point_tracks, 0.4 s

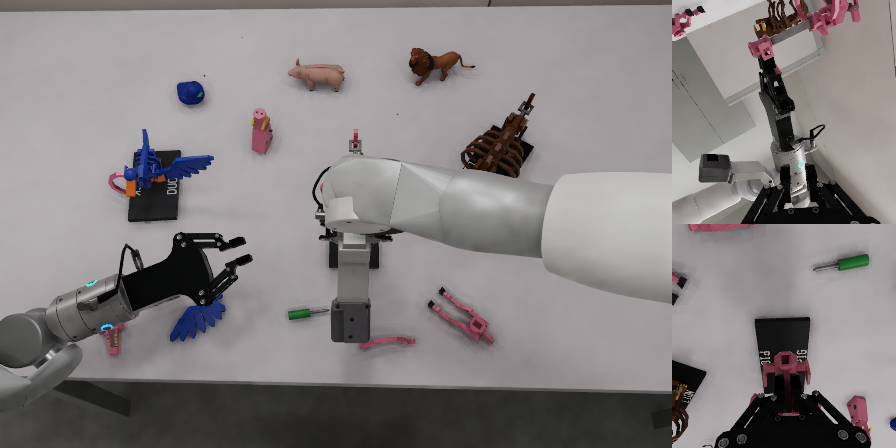R 25 20 800, 1 21 98, -100 0 2, 6. L -112 32 713, 93 -37 3, -37 -92 10, 15. Camera 848, -1 -41 -91
0: (356.8, 219.5, 0.683)
1: (364.7, 239.5, 0.800)
2: (345.4, 239.4, 0.800)
10: (144.8, 288.8, 0.710)
11: (235.5, 237.6, 0.715)
12: (245.8, 264.9, 0.711)

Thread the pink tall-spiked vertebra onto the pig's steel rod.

0: (356.6, 200.9, 0.693)
1: (362.3, 223.3, 0.810)
2: (347.3, 223.2, 0.810)
10: (144.9, 288.9, 0.709)
11: (235.6, 237.6, 0.715)
12: (245.9, 264.8, 0.711)
